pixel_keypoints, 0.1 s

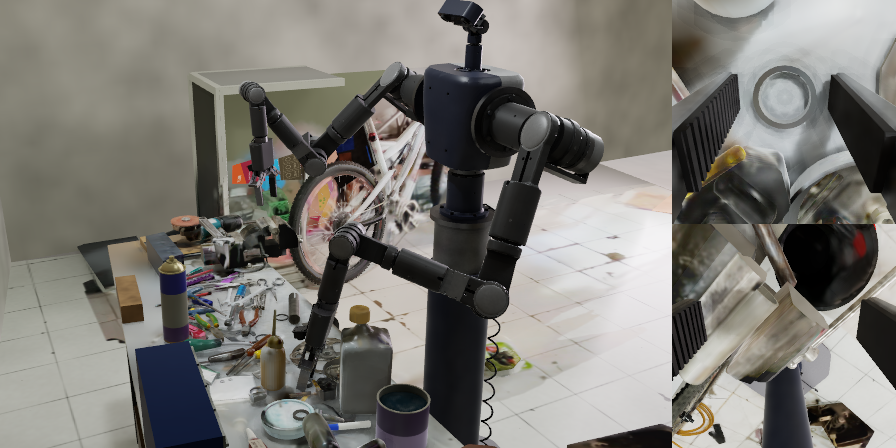R -215 -72 2277, 7 93 36, 43 -35 83, 75. L -68 347 1628, -24 90 36, 25 -31 92, 49. Camera 901, 0 -94 -34

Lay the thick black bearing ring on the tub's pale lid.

R428411500 L482664499474720498466741502
